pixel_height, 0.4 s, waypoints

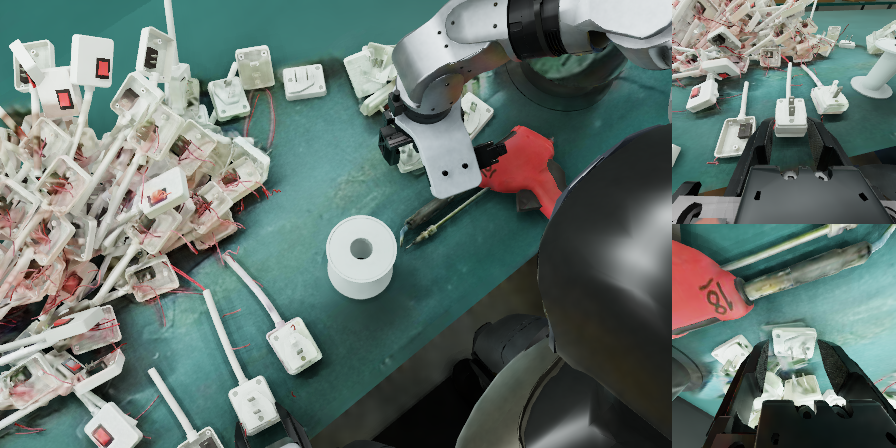R 81 755 350, 1 100 -1, -93 1 -36, 53. L -77 741 67, -42 39 82, 89 1 45, 34. Camera 770, -1 94 33, 100 1 0

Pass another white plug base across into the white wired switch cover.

R418148015500500500484 L260419033499500499532
